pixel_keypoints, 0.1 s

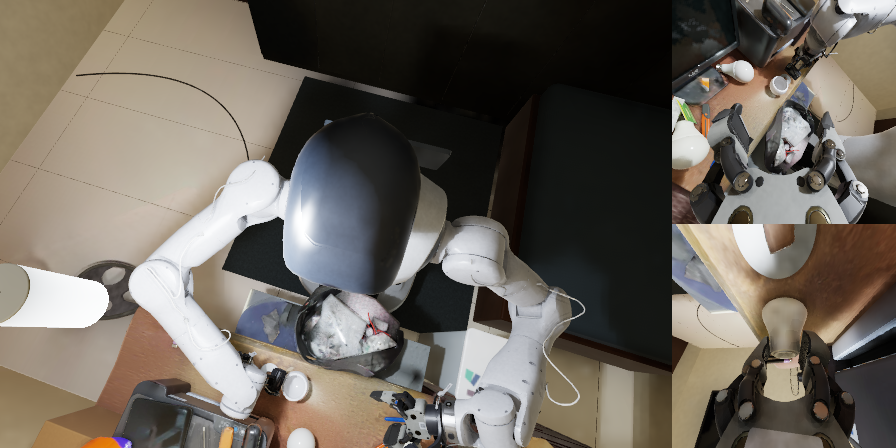R -293 435 978, -31 20 93, -35 89 -30, 41. L 97 434 736, -88 20 44, -28 -95 -15, 94. Camera 1123, 0 -32 -95

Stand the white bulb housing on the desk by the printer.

R405729504410691508397735500 L595790500536750499549818500
